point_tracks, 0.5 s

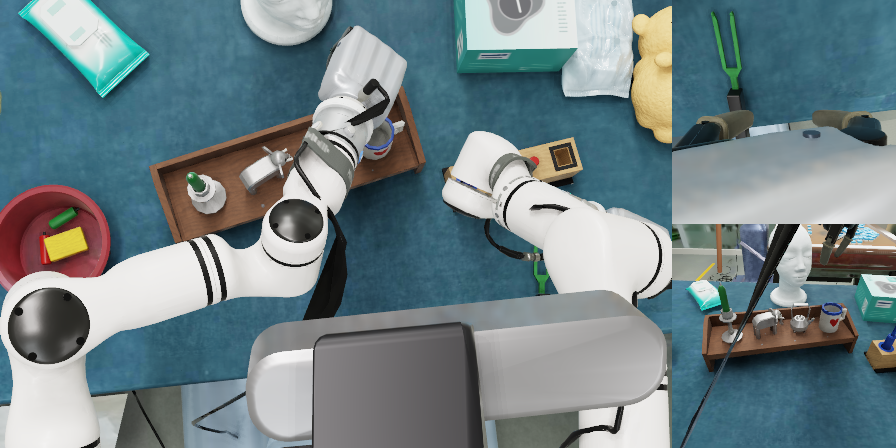R 377 57 998, -2 34 94, 100 6 0, 46, tips -6 65 132, -6 133 139, -13 89 82, -31 89 77, -50 95 73. L 31 -147 900, -13 15 98, 45 -87 19, 61, tips -6 53 131, -6 134 139, 6 83 82, 24 84 76, 43 90 74. Camera 1111, 0 -15 -99
0: (651.6, 237.2, 0.886)
1: (589.7, 264.7, 0.998)
2: (638.5, 267.8, 0.998)
3: (-0.006, 0.065, 0.132)
4: (-0.006, 0.133, 0.139)
5: (-0.013, 0.089, 0.082)
6: (-0.031, 0.089, 0.077)
7: (-0.050, 0.095, 0.073)
10: (379.5, 68.8, 0.782)
11: (376.2, 76.2, 0.907)
12: (346.6, 131.8, 0.892)
13: (-0.006, 0.053, 0.131)
14: (-0.006, 0.134, 0.139)
15: (0.006, 0.083, 0.082)
16: (0.024, 0.084, 0.076)
17: (0.043, 0.090, 0.074)

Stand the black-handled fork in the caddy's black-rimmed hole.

0: (600.5, 265.1, 0.921)
1: (547.0, 289.5, 1.033)
2: (592.4, 292.1, 1.034)
4: (-0.006, 0.134, 0.139)
10: (310.8, 65.3, 0.765)
11: (318.3, 71.2, 0.891)
12: (285.0, 132.9, 0.875)
13: (-0.006, 0.054, 0.131)
14: (-0.005, 0.133, 0.139)
